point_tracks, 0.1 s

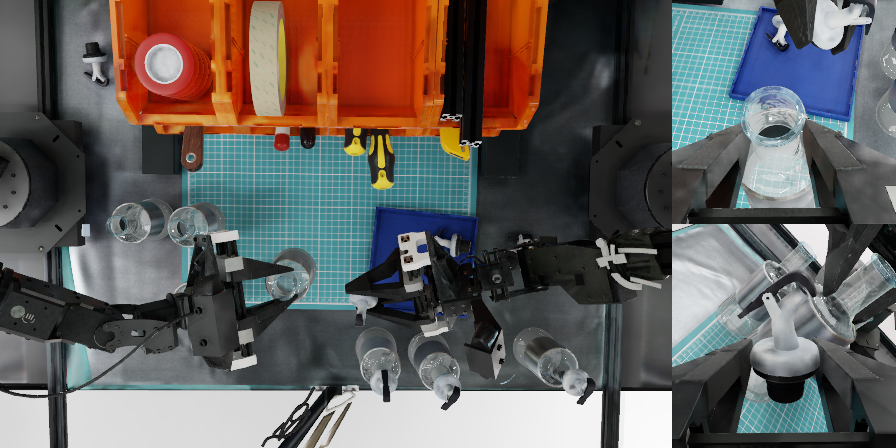R 33 90 690, -96 21 19, -28 -65 -70, 31. L -59 72 672, 84 -15 53, 13 99 8, 26. Camera 866, 0 7 -100
0: (461.4, 278.7, 0.668)
1: (368.2, 308.7, 0.708)
2: (358.0, 285.2, 0.672)
10: (188.5, 307.1, 0.609)
11: (289.3, 302.8, 0.673)
12: (284.0, 265.1, 0.670)

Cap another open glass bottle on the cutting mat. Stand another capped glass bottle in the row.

0: (459.4, 278.0, 0.674)
1: (364.2, 305.9, 0.701)
2: (357.9, 283.9, 0.676)
10: (213.0, 293.6, 0.635)
11: (306.7, 292.6, 0.699)
12: (305.3, 266.0, 0.697)
